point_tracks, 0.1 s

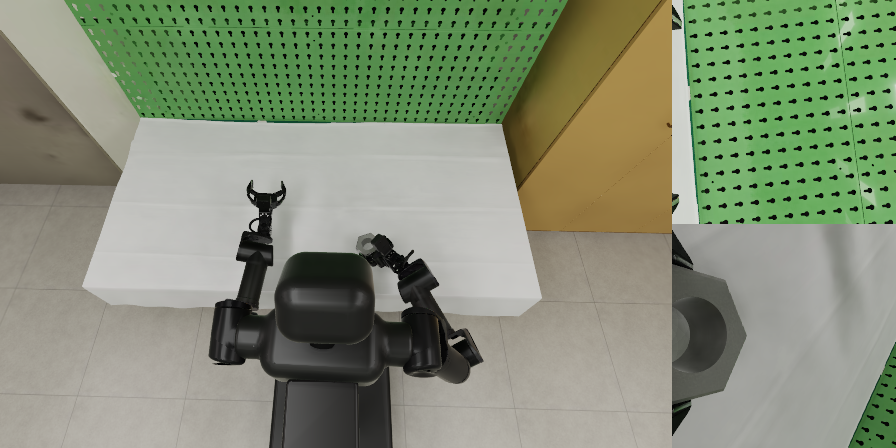R 128 87 1491, -51 -30 81, 70 -69 18, 87. L -265 -174 1456, -2 -92 39, 99 3 11, 105. Camera 1430, -1 -46 -89
0: (387.1, 257.5, 1.394)
1: (359.1, 255.6, 1.481)
2: (377.6, 236.7, 1.500)
10: (265.7, 207.1, 1.409)
11: (283.8, 179.7, 1.463)
12: (251.0, 178.3, 1.449)

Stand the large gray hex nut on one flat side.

0: (387.9, 250.2, 1.383)
1: (363.0, 249.7, 1.480)
2: (377.1, 231.2, 1.488)
